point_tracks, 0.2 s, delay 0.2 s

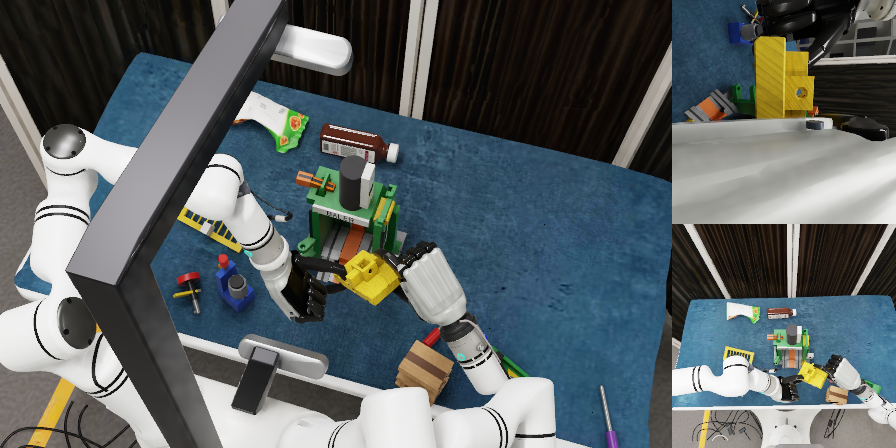R 78 70 1412, -78 -20 59, -30 -71 -64, 50, tips -14 69 142, -26 134 141, -27 81 80, -45 84 77, -63 89 72. L 15 91 1427, 97 -8 22, -13 58 81, 21, tips 10 86 136, 25 123 138, 30 85 81, 49 88 78, 67 93 74. Camera 1502, 0 -50 -87
0: (448.5, 285.4, 1.341)
1: (390.0, 281.8, 1.434)
2: (378.6, 252.2, 1.389)
3: (-0.014, 0.069, 0.142)
4: (-0.026, 0.134, 0.141)
5: (-0.027, 0.081, 0.080)
6: (-0.045, 0.084, 0.077)
7: (-0.063, 0.089, 0.072)
10: (272.3, 287.4, 1.400)
11: (343.4, 286.7, 1.443)
12: (347.0, 273.4, 1.410)
13: (0.010, 0.086, 0.136)
14: (0.025, 0.123, 0.138)
15: (0.030, 0.085, 0.081)
16: (0.049, 0.088, 0.078)
17: (0.067, 0.093, 0.074)

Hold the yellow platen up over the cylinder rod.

0: (442.6, 283.5, 1.348)
1: (385.5, 281.5, 1.443)
2: (372.7, 248.8, 1.393)
4: (-0.026, 0.133, 0.141)
10: (272.1, 287.4, 1.400)
11: (344.1, 283.4, 1.435)
12: (345.8, 276.9, 1.419)
13: (0.010, 0.085, 0.136)
